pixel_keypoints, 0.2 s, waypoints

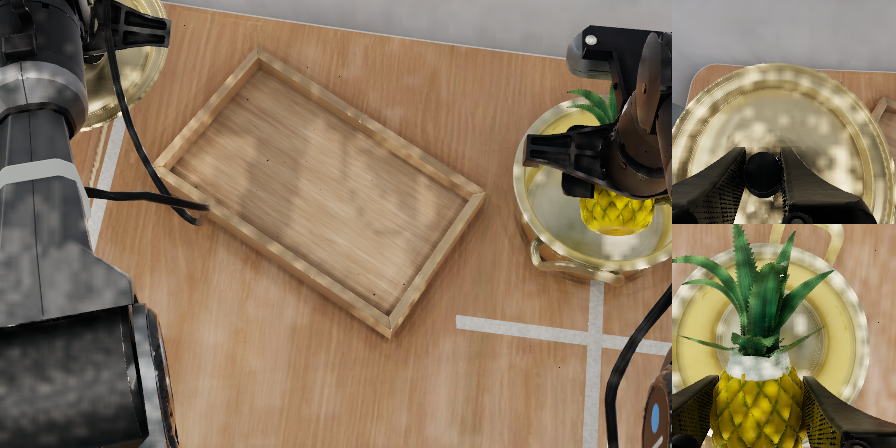R 225 -32 895, 3 22 97, 99 10 -5, 53. L -209 -155 863, -11 -12 99, 99 11 12, 23. Camera 911, 0 -40 -92

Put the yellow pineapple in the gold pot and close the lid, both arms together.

R805402535730460530811472530 L207186500254205500207197500
